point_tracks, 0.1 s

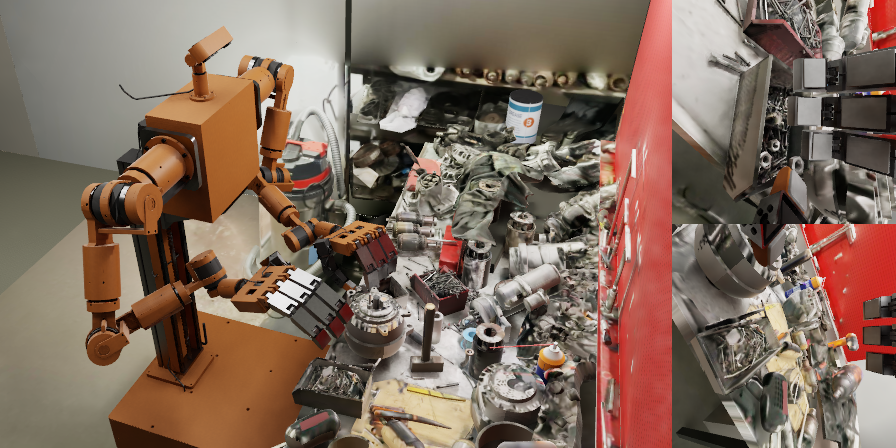R -40 206 1597, 60 63 48, -3 -59 81, 114, tips -129 -32 146, -226 -161 109, -205 -195 105, -177 -220 91. L 69 175 1866, 16 93 32, 96 -8 -27, 13, tips -135 66 122, -121 93 114, -85 106 114, -62 130 103. Camera 1281, 0 -83 -56
0: (285.8, 282.3, 1.539)
1: (319.0, 333.8, 1.543)
2: (318.7, 293.5, 1.651)
3: (-0.129, -0.032, 0.146)
4: (-0.226, -0.161, 0.109)
5: (-0.205, -0.195, 0.105)
6: (-0.177, -0.220, 0.091)
10: (354.7, 247.9, 1.827)
11: (367.4, 288.4, 1.862)
12: (355.6, 289.0, 1.870)
13: (-0.135, 0.066, 0.122)
14: (-0.121, 0.093, 0.114)
15: (-0.085, 0.106, 0.114)
16: (-0.062, 0.130, 0.103)

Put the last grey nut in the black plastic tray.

0: (285.9, 282.3, 1.539)
1: (319.0, 333.9, 1.543)
2: (318.7, 293.6, 1.651)
3: (-0.130, -0.032, 0.146)
4: (-0.225, -0.161, 0.110)
5: (-0.204, -0.194, 0.105)
6: (-0.176, -0.220, 0.091)
10: (353.8, 254.5, 1.824)
11: (366.2, 295.4, 1.856)
12: (354.6, 295.9, 1.865)
14: (-0.121, 0.093, 0.115)
16: (-0.062, 0.131, 0.103)
